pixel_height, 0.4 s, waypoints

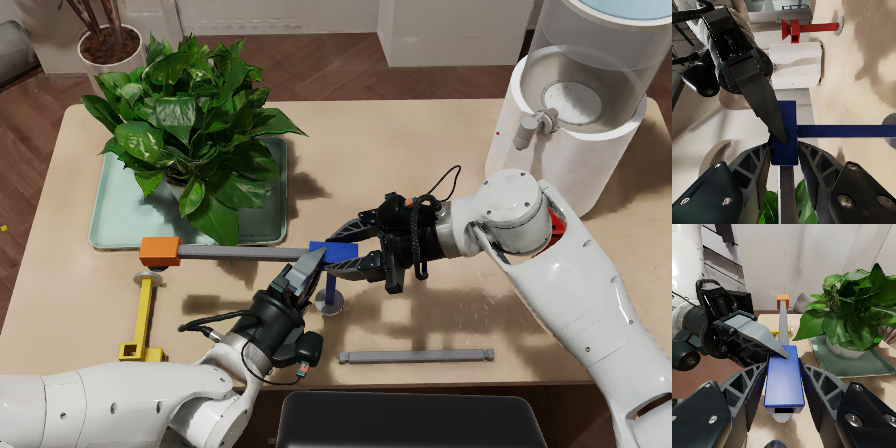R 1 779 471, -89 45 3, 3 0 100, 34. L -27 782 468, 54 1 84, -5 100 1, 26. Camera 965, 0 83 56, 100 0 0

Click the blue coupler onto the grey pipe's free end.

R337255188500500500530 L317259184500500500474
